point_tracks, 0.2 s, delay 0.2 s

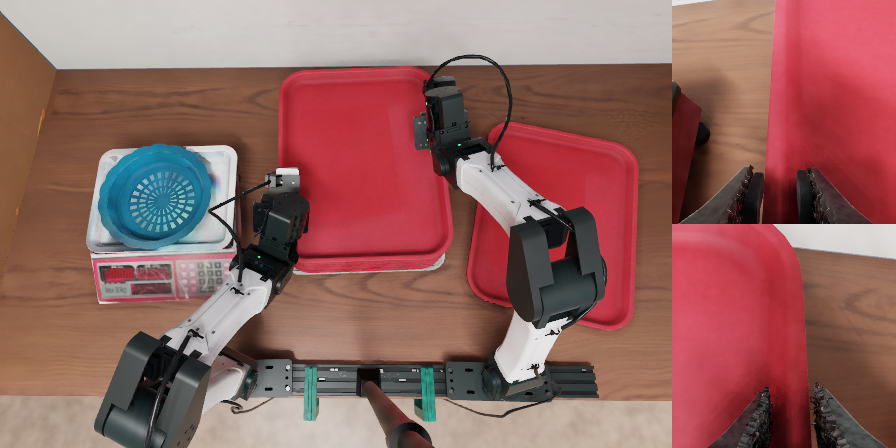R 213 -225 896, 10 -51 85, 98 -9 -17, 17. L -111 -63 849, -11 -62 77, 99 2 15, 15. Camera 916, -2 -31 -95
0: (442.9, 137.0, 0.793)
1: (427.6, 119.3, 0.899)
2: (445.2, 117.0, 0.893)
10: (281.4, 230.7, 0.756)
11: (289.9, 193.1, 0.852)
12: (272.2, 192.5, 0.847)

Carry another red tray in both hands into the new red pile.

0: (446.5, 127.3, 0.764)
1: (434.7, 107.6, 0.866)
2: (444.7, 106.4, 0.863)
10: (280.4, 221.3, 0.720)
11: (285.0, 180.3, 0.811)
12: (274.5, 180.2, 0.808)
